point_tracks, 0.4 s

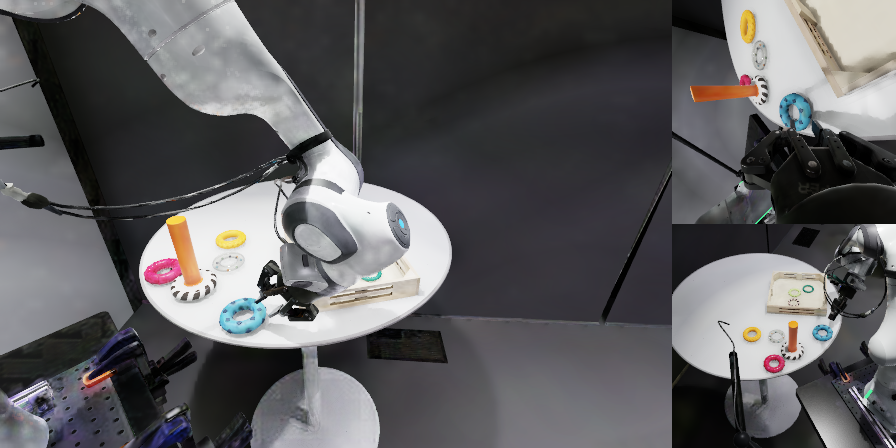R -136 162 668, -66 47 59, 65 75 12, 36. Camera 530, -1 -87 -49
0: (303.9, 283.4, 0.596)
1: (258.5, 295.0, 0.664)
2: (277.2, 315.1, 0.671)

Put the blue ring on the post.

0: (305.1, 290.8, 0.608)
1: (258.6, 302.1, 0.672)
2: (277.2, 322.0, 0.680)
